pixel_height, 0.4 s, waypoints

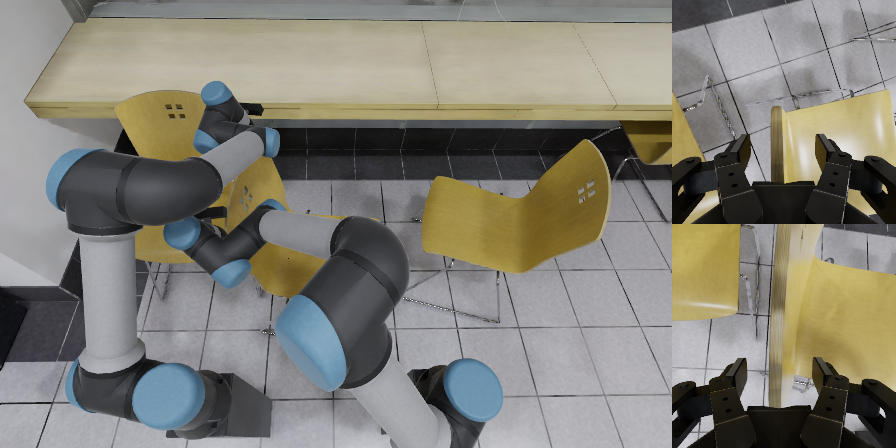R -295 930 487, 8 92 38, 99 -11 7, 56. L -239 924 839, 27 95 14, 92 -21 -32, 56. Camera 988, 1 86 52, 100 -2 0

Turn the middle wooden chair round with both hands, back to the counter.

R221241119501501501499 L244139160498498500501
